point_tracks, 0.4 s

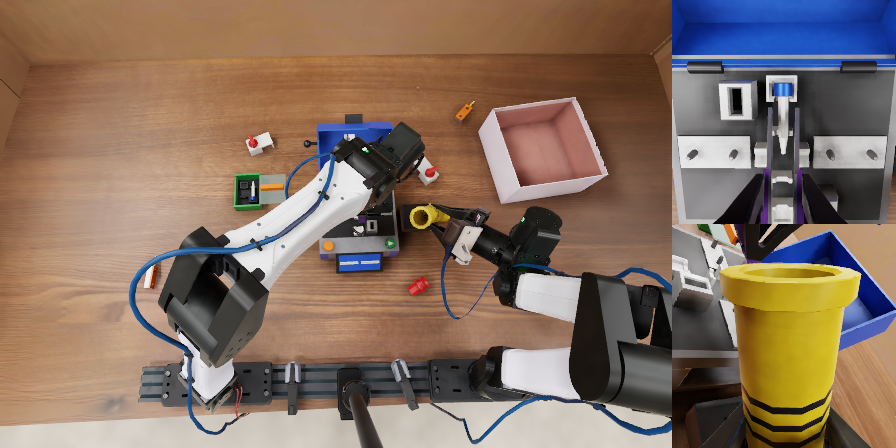R 190 -17 735, -78 -48 40, 36 -87 -34, 34. L 45 -43 727, -1 7 100, 100 -4 1, 19. Camera 787, 0 -31 -95
0: (491.8, 246.2, 0.686)
1: (427.4, 227.2, 0.744)
2: (439.8, 202.8, 0.725)
10: (364.8, 191.8, 0.607)
11: (369.3, 201.2, 0.727)
12: (349.2, 202.0, 0.726)

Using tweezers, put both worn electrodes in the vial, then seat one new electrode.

0: (491.8, 246.2, 0.686)
1: (428.8, 224.5, 0.742)
2: (438.3, 205.8, 0.728)
10: (332.7, 174.5, 0.559)
11: (345.3, 184.9, 0.679)
12: (323.8, 185.9, 0.679)
